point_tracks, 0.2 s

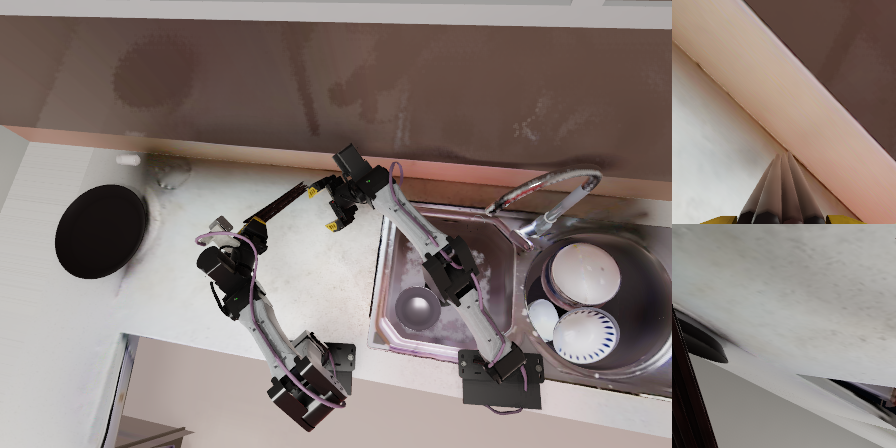R -38 -37 1102, -65 34 68, 50 86 5, 79. L -205 -1 1049, 11 -78 62, 62 -43 -65, 26. Camera 1373, -16 -30 -94
0: (352.8, 191.9, 1.020)
1: (311.8, 193.5, 1.099)
2: (331.0, 226.4, 1.104)
10: (241.3, 264.1, 0.974)
11: (257.9, 219.5, 1.034)
12: (248.8, 227.5, 1.064)

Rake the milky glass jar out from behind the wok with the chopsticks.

0: (352.7, 191.5, 1.019)
1: (311.5, 192.6, 1.097)
2: (330.9, 226.2, 1.103)
10: (225.8, 257.3, 0.969)
11: (236.0, 213.9, 1.034)
12: (232.0, 217.7, 1.047)
